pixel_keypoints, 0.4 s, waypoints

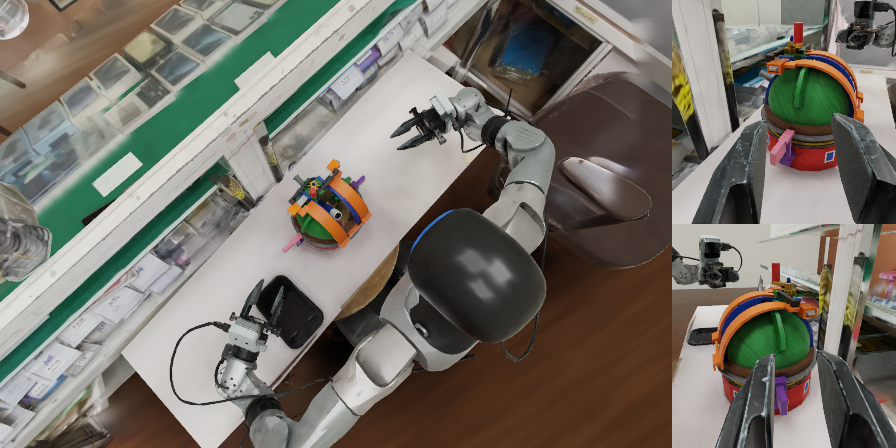R 126 -167 820, -86 47 -18, -50 -84 19, 21. L -121 119 756, 35 -92 17, 94 34 -9, 33. Camera 919, 0 -24 -97

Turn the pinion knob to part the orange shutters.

R611340502568392502556363504 L411689500448602500423589500
